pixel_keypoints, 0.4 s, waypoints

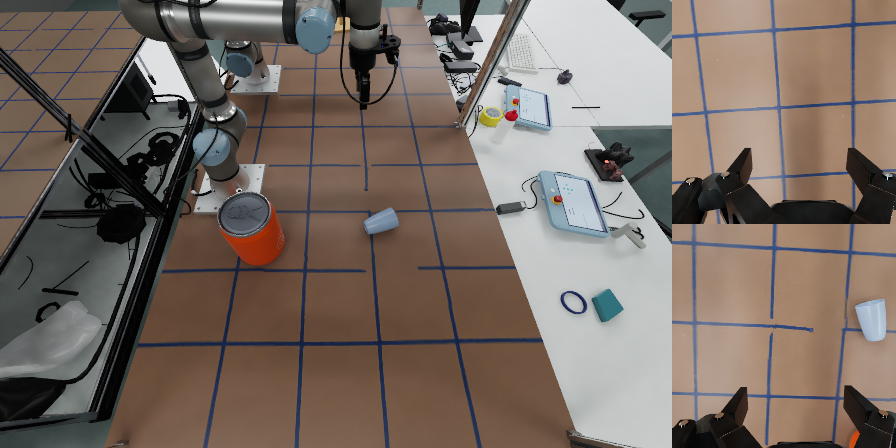R 81 -391 875, 5 52 86, 6 85 -52, 89. L 103 -825 1129, 14 51 85, -5 86 -51, 89. Camera 911, 0 -50 -87

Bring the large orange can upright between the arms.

R488308451487353448502374459
